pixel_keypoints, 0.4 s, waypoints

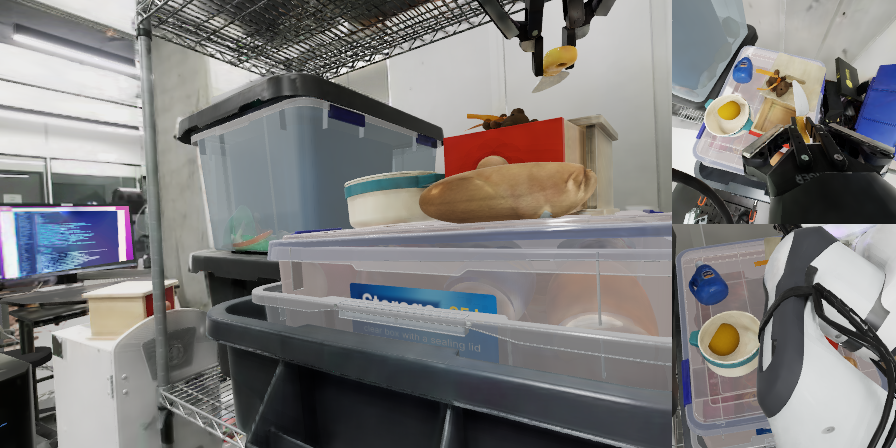R 219 -167 368, 31 78 54, 92 -10 -39, 19. Camera 269, -5 -100 -2

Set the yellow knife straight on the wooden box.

R734117622723285591744279611
